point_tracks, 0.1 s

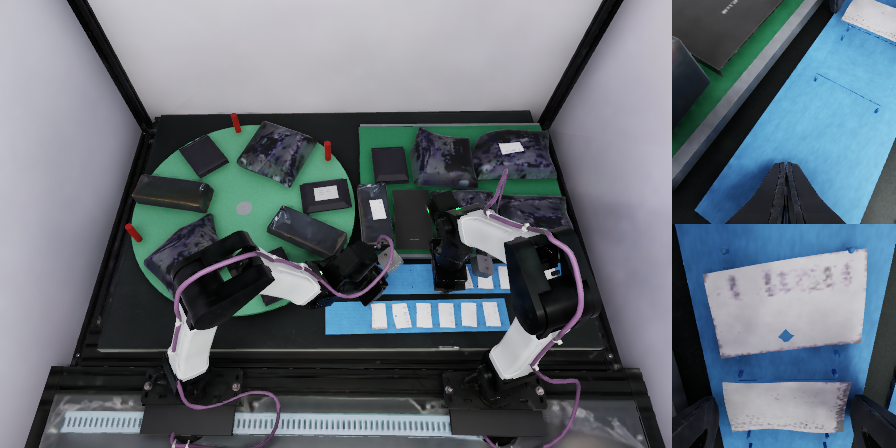R 245 120 1026, 2 51 86, 1 86 -51, 67. L 109 121 1028, 63 1 78, 53 73 -44, 0. Camera 965, -2 -51 -86
0: (452.3, 252.3, 0.922)
1: (439.4, 258.8, 1.048)
2: (444.3, 293.5, 1.003)
10: (351.6, 281.0, 0.934)
11: (385.4, 279.6, 1.023)
12: (380.5, 272.9, 1.032)

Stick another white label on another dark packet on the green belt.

0: (452.2, 253.3, 0.923)
1: (439.7, 263.2, 1.044)
2: (443.8, 291.3, 1.008)
10: (350.2, 283.0, 0.938)
11: (382.7, 282.6, 1.029)
12: (377.8, 275.8, 1.038)
